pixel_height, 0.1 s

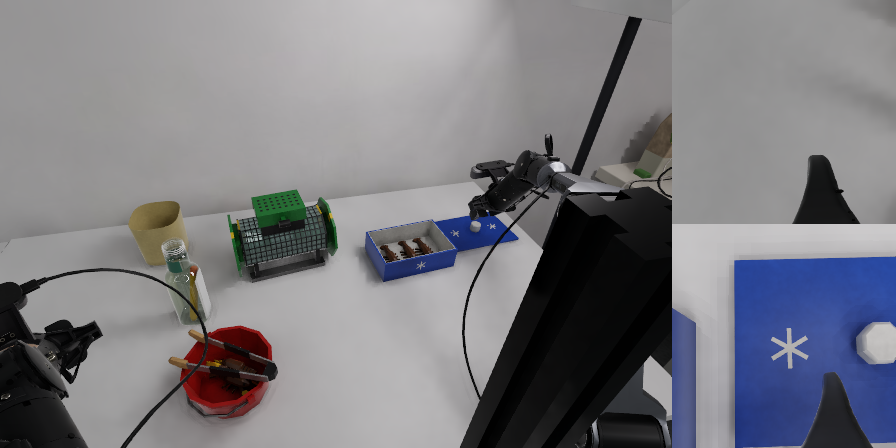R 378 556 785, -12 86 50, 96 -2 27, 49. L -369 406 271, -54 61 58, 73 0 69, 44. Camera 650, 0 60 80, 100 0 0

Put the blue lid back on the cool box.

R483214088498500502499 L037354245500500500500
